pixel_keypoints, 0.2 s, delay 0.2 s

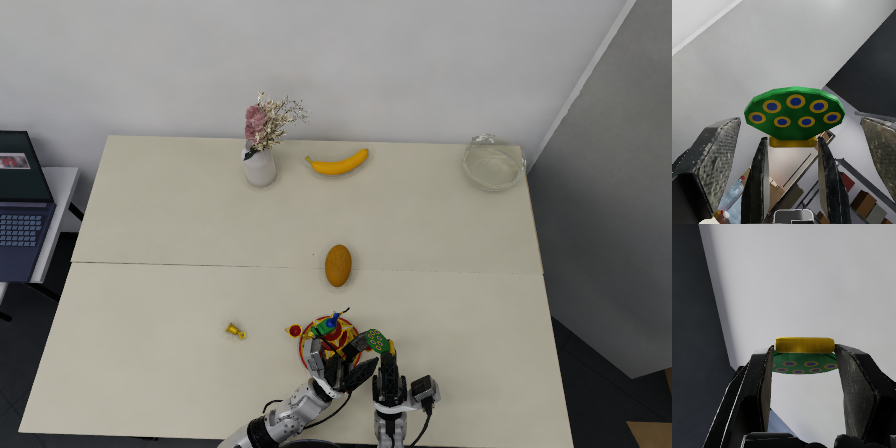R 95 227 834, -4 -95 -32, 7 -32 94, 35. L 64 219 828, 69 -67 -28, -4 35 -94, 75. Camera 1107, -2 -46 -89

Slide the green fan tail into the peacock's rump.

R553773500553696521552685480 L496734497544700495541651502
